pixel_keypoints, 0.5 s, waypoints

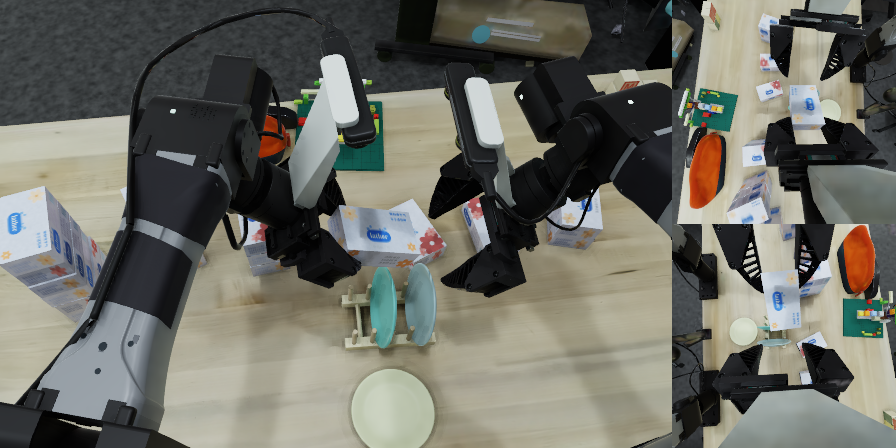R 127 23 648, -63 44 64, -8 -86 51, 85. L 16 13 616, 63 31 71, 17 84 -52, 58. Camera 768, 0 -49 -87

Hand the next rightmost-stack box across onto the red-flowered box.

R684456489608584490591474484 L446457480528547484521476470
